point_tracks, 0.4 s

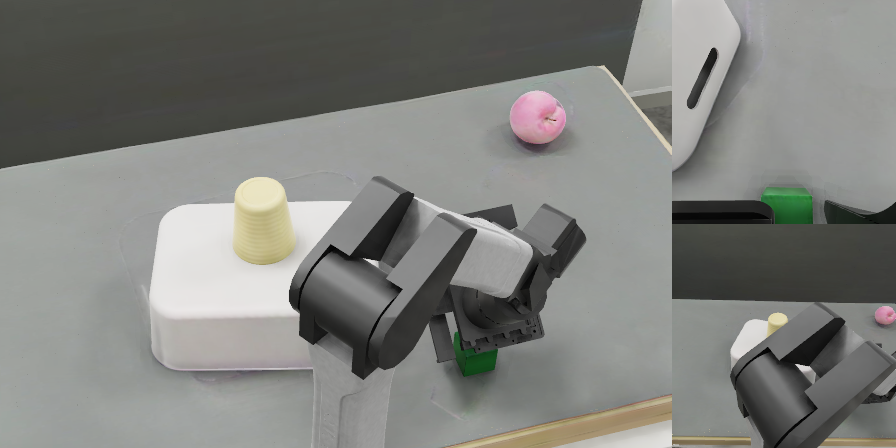R 160 146 1209, -18 19 97, 96 -20 21, 74. Camera 971, 0 -72 -70
0: (506.8, 340.5, 1.093)
1: (434.8, 357.4, 1.199)
2: (509.3, 339.4, 1.219)

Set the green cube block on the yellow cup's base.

0: (504.2, 339.5, 1.101)
1: (433.3, 356.8, 1.207)
2: (507.5, 340.8, 1.226)
